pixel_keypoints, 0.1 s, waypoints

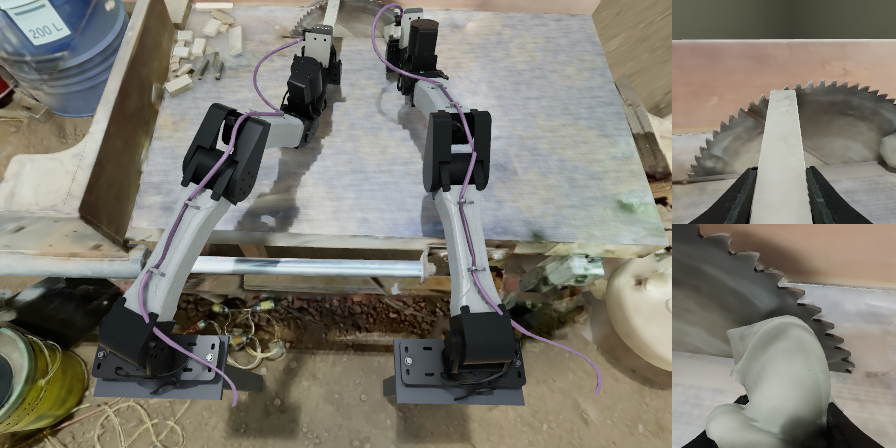R 158 -448 973, -12 -69 72, 99 -11 6, 33. L -25 -411 884, 18 -92 35, 98 16 -8, 23. Camera 726, 0 -41 -91

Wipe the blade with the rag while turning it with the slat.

R576258498560230499567230496 L475295504489234509480232506
